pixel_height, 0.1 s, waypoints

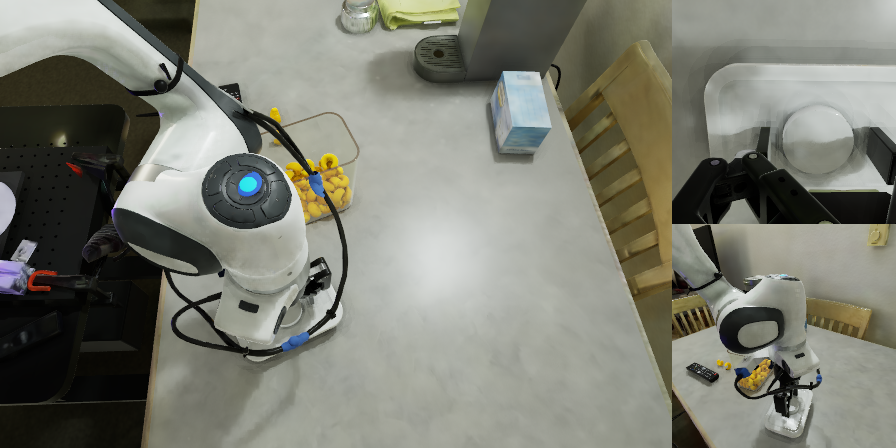R -74 652 190, 0 100 1, 90 -1 44, 72. Camera 691, 0 89 45, 100 0 0

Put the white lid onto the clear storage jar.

R286308039499501500496
